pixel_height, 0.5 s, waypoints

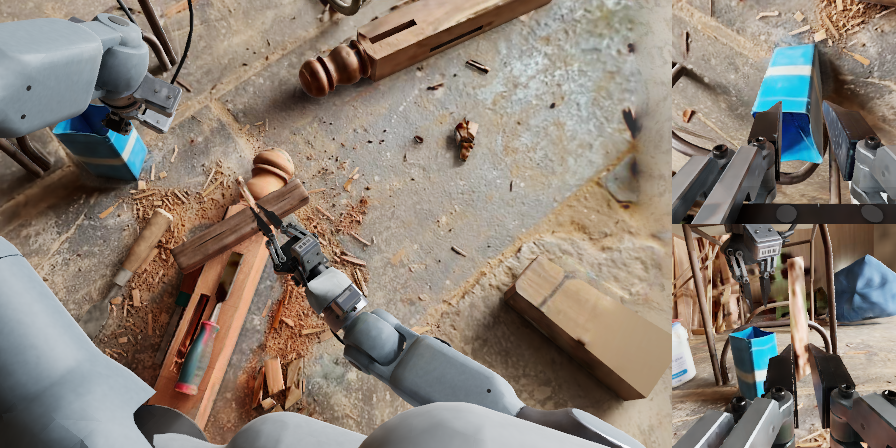R -135 915 347, -66 -7 75, 74 6 67, 11. L -367 913 510, -26 95 20, -33 11 -94, 27. Camera 1199, 0 94 33, 100 0 0

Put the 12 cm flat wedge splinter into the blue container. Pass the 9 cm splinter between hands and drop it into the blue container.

R256209284500500500489 L162135314481449460501
